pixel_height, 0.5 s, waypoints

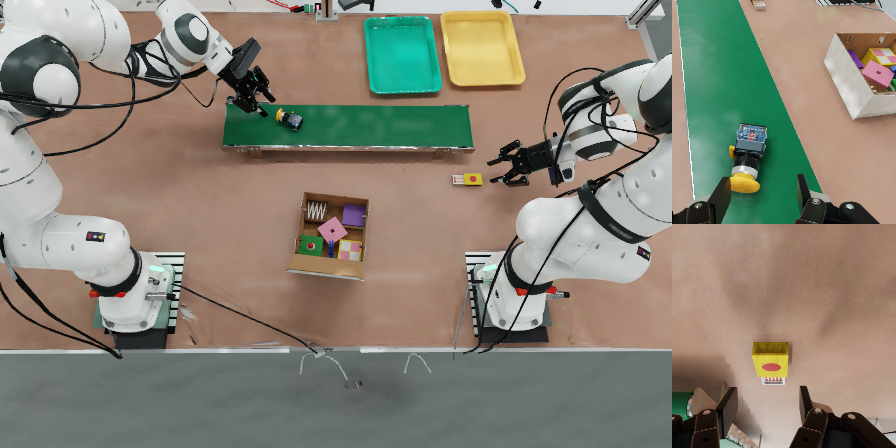R 490 1056 534, -71 70 0, 1 0 -100, 56. L -186 968 697, 60 74 -30, -31 -13 -94, 58. Camera 1124, 1 95 33, 100 -1 0

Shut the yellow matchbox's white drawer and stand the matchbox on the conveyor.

R492172068501499499500 L271102146511514488501
